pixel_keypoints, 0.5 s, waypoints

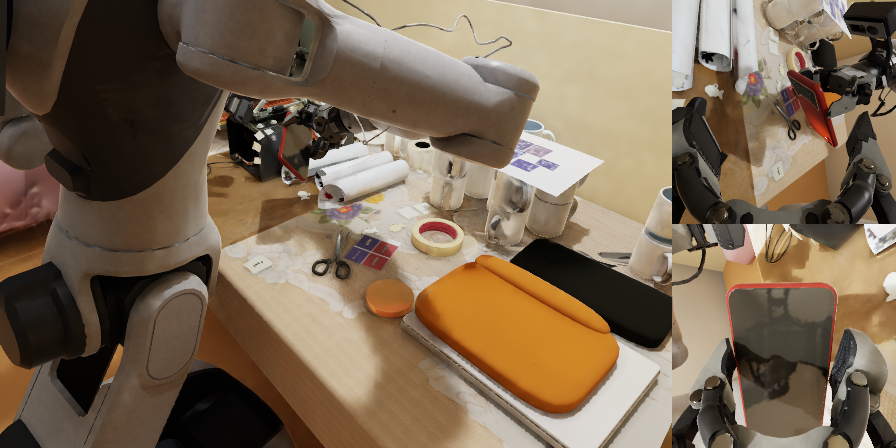R -78 -187 1031, -72 14 68, 61 57 54, 84. L -177 -272 1079, 93 33 17, 29 -35 -89, 106. Camera 617, 1 -83 -56

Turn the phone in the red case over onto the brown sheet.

R519354501467329503481378492 L380308486435293471432363461
